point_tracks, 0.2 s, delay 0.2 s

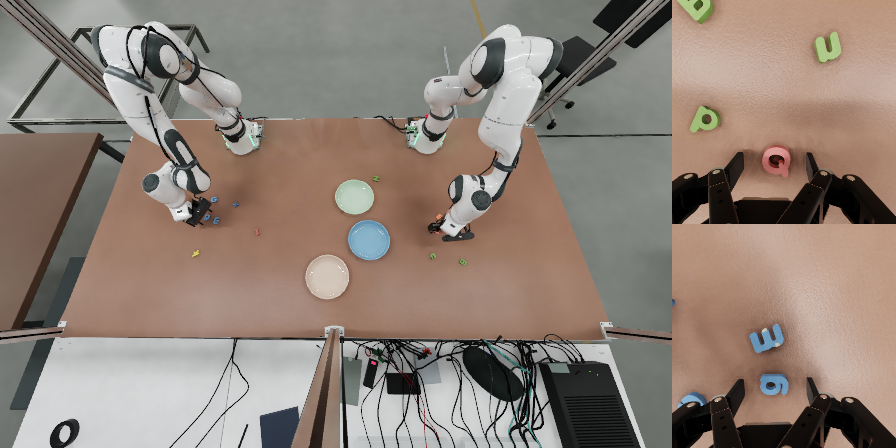R -667 -34 1124, 2 34 94, -41 86 -30, 74. L 505 32 1084, 1 33 94, -99 10 -3, 74. Camera 1051, -1 -33 -94
0: (191.0, 207.7, 1.011)
1: (211.3, 209.6, 1.138)
2: (200.4, 225.2, 1.110)
10: (449.8, 222.2, 0.971)
11: (428.9, 231.4, 1.083)
12: (447.5, 229.5, 1.085)

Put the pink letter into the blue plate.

0: (191.0, 207.7, 1.011)
1: (211.3, 209.6, 1.138)
2: (200.4, 225.1, 1.110)
10: (449.5, 221.9, 0.969)
11: (436.1, 230.4, 1.082)
12: (440.1, 229.9, 1.082)
